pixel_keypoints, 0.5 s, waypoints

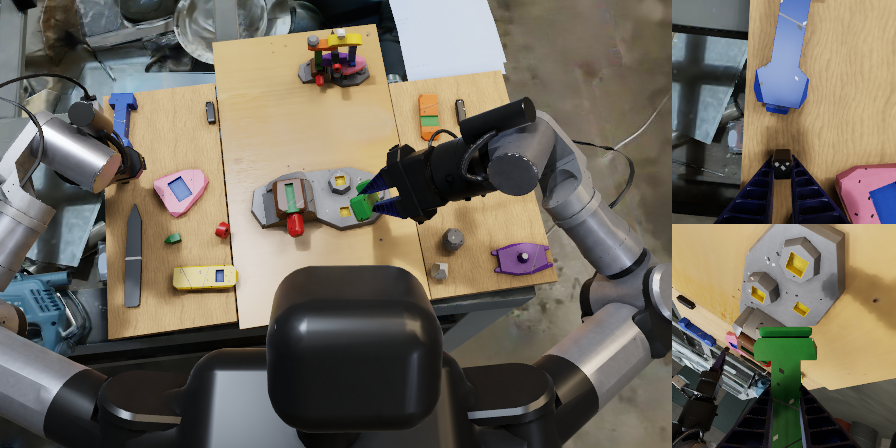R 50 -40 1009, -68 17 72, 42 89 19, 22. L -392 -89 1125, -9 0 100, 97 -22 9, 15. Camera 1063, 1 -33 -94

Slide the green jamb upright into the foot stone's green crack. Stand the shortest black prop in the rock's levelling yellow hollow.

R527456522461477495464505478 L269419500295426500280430500
